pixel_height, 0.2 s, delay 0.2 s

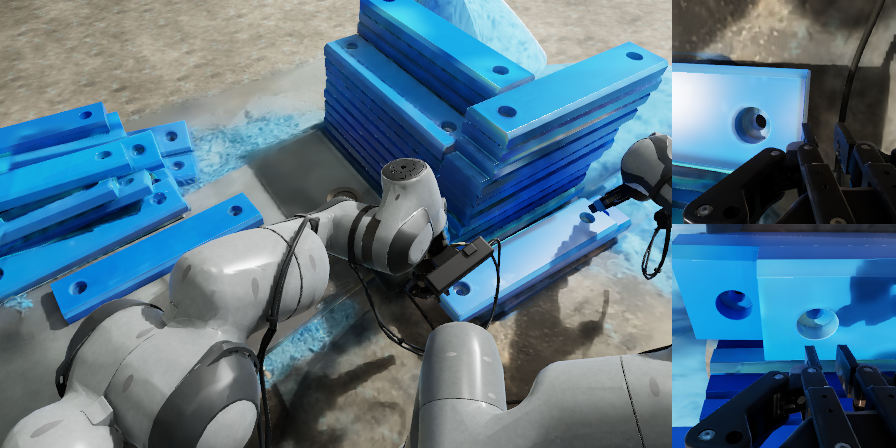R 612 818 764, -22 91 35, -86 -1 -51, 18. L 210 823 527, 31 95 -5, -81 23 -54, 20. Camera 939, 0 76 65, 100 0 0

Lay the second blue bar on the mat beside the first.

R603206114499500500537 L445288116501500500536
